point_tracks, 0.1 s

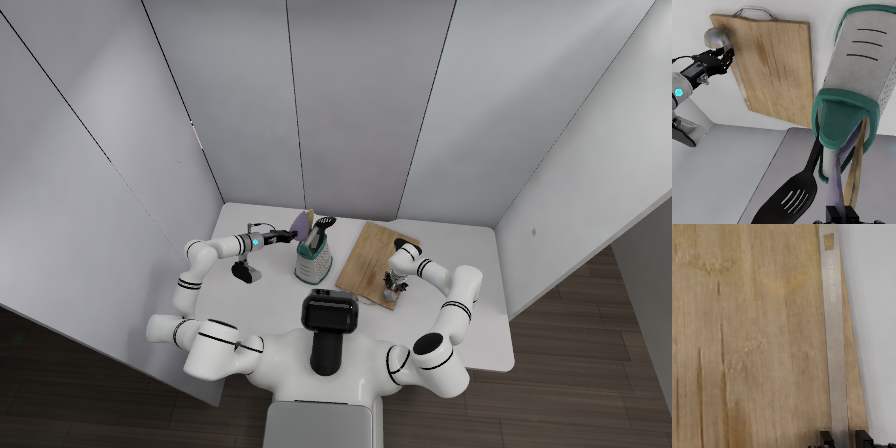R 222 240 1383, 4 44 90, 88 41 -24, 23. L -139 31 1184, 66 -14 74, -75 -20 64, 5. Camera 1324, 2 -55 -84
0: (397.8, 277.2, 1.276)
1: (389.1, 284.5, 1.389)
2: (399.5, 289.6, 1.378)
10: (263.7, 239.6, 1.096)
11: (290.9, 232.6, 1.192)
12: (296.1, 234.3, 1.176)

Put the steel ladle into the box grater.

0: (397.8, 277.2, 1.278)
1: (389.3, 284.4, 1.391)
2: (399.4, 289.4, 1.381)
10: (264.6, 241.0, 1.107)
11: (291.7, 234.3, 1.203)
12: (295.9, 235.6, 1.190)
